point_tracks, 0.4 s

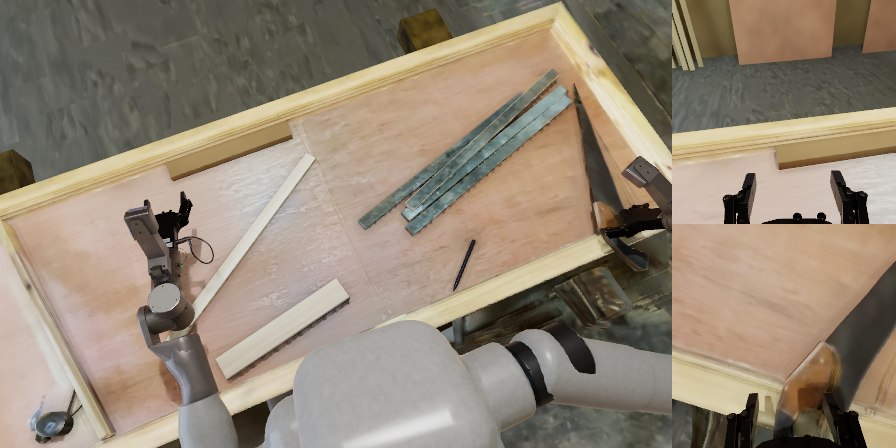R 637 -4 1084, -22 7 97, 77 -61 22, 61. L -369 -48 1031, -21 -79 57, 97 -22 5, 70. Camera 1124, 0 -33 -94
0: (662.9, 218.2, 0.967)
1: (604.6, 233.2, 1.075)
2: (627.2, 211.7, 1.093)
10: (165.9, 247.1, 0.962)
11: (186.0, 196.9, 1.033)
12: (144.7, 206.2, 1.028)

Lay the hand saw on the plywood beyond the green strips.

0: (674.0, 224.5, 0.971)
1: (615.8, 240.5, 1.079)
2: (638.2, 219.1, 1.096)
